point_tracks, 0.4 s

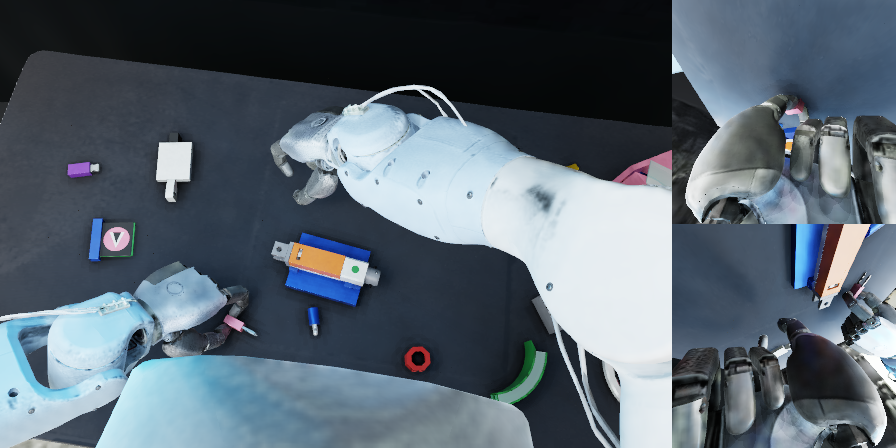R -60 -60 777, -20 44 88, 33 87 -36, 29, tips -53 -74 198, -50 -109 198, -27 -76 98, -7 -80 92, 11 -87 83. L -150 141 760, 25 40 88, 32 -89 32, 9, tips -42 88 192, -43 105 193, -22 76 100, -3 78 94, 16 85 83. Camera 773, 0 -33 -94
0: (307.0, 135.0, 0.672)
1: (290.0, 168.8, 0.786)
2: (300.0, 197.2, 0.768)
3: (-0.053, -0.074, 0.198)
4: (-0.050, -0.109, 0.198)
5: (-0.027, -0.076, 0.098)
6: (-0.007, -0.080, 0.092)
7: (0.011, -0.087, 0.083)
10: (190.5, 299.0, 0.654)
11: (235.2, 312.5, 0.765)
12: (227.6, 331.6, 0.756)
13: (-0.042, 0.088, 0.192)
14: (-0.043, 0.105, 0.193)
15: (-0.022, 0.076, 0.100)
16: (-0.003, 0.078, 0.094)
17: (0.016, 0.085, 0.083)

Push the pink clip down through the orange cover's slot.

0: (306.9, 135.1, 0.672)
1: (289.7, 168.3, 0.786)
2: (300.1, 198.0, 0.768)
4: (-0.049, -0.109, 0.198)
10: (188.4, 297.3, 0.645)
11: (232.8, 314.3, 0.754)
12: (227.5, 327.7, 0.748)
